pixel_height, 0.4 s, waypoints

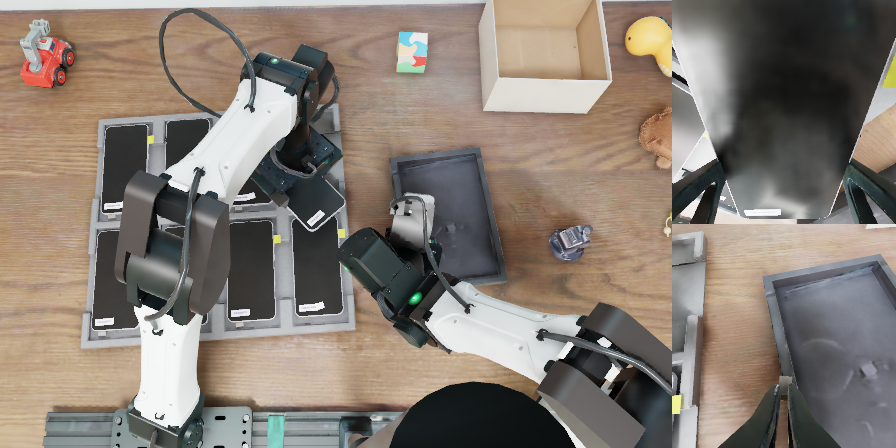R 90 823 276, 9 66 75, 99 2 -13, 7. L -67 809 344, 5 99 -12, 74 5 67, 76. Camera 885, -2 94 33, 100 2 0

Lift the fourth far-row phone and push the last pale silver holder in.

R375241088508454500493 L302182091503494498484
